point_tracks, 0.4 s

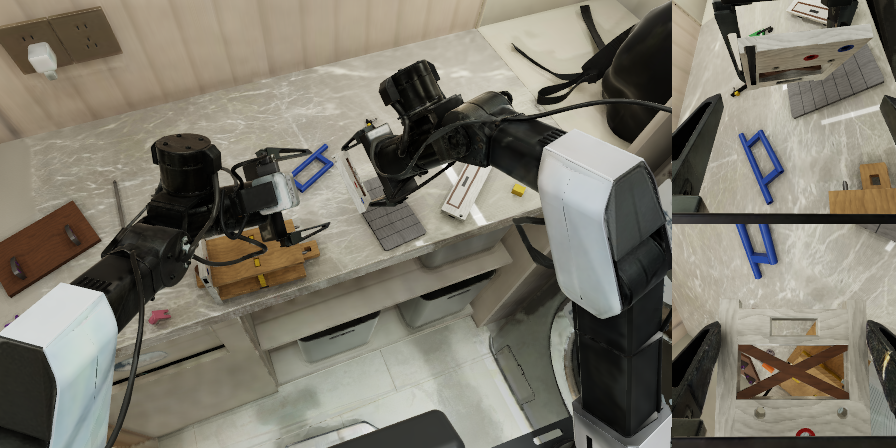R 40 -77 688, -51 14 85, 45 88 13, 90. L -35 -48 614, 82 -24 53, 26 97 4, 100. Camera 675, 0 -52 -85
0: (412.2, 153.2, 0.586)
1: (345.8, 142.7, 0.681)
2: (377.0, 205.7, 0.695)
10: (229.4, 208.2, 0.551)
11: (321.8, 231.1, 0.616)
12: (299.5, 147.5, 0.612)

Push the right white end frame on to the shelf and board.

0: (401.0, 159.3, 0.577)
1: (339.6, 158.8, 0.672)
2: (356.0, 200.6, 0.678)
10: (229.4, 208.3, 0.551)
11: (321.8, 231.4, 0.617)
12: (299.4, 147.4, 0.612)
